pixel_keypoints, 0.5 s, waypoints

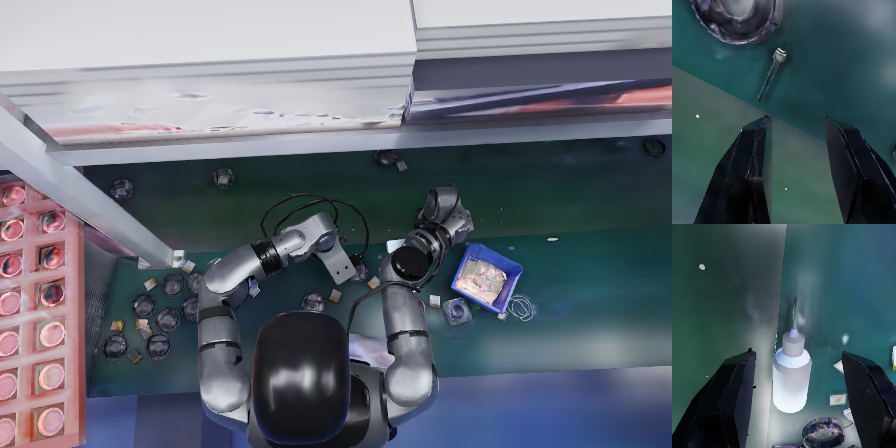R 191 34 1006, -9 42 91, 13 91 -40, 48. L -21 63 990, 6 30 95, -84 53 -11, 29. Camera 1000, 0 -36 -93

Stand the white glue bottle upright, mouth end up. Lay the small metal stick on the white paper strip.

R599485495582500495588538499 L498517502489544503507533502
